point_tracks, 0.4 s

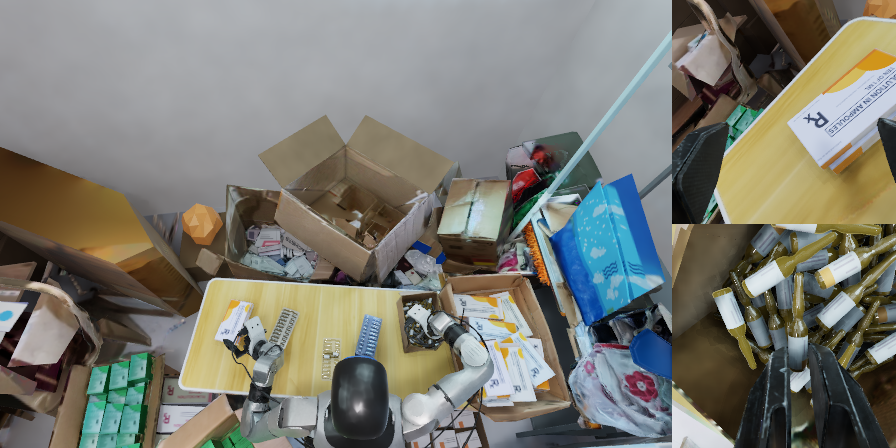R 295 374 1143, -8 51 86, 74 -54 39, 9. L -317 353 1101, -79 -21 58, 62 -24 75, 81. Camera 1249, 0 -57 -82
0: (436.7, 327.2, 1.040)
1: (422.0, 339.1, 1.137)
2: (427.5, 333.4, 1.148)
10: (261.8, 349.8, 1.032)
11: (249.8, 326.6, 1.139)
12: (223.5, 341.9, 1.064)

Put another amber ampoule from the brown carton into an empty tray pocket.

0: (437.3, 322.6, 1.017)
1: (422.8, 333.9, 1.116)
2: (427.1, 329.5, 1.125)
10: (261.8, 349.8, 1.032)
11: (249.8, 326.6, 1.140)
12: (223.3, 342.0, 1.063)
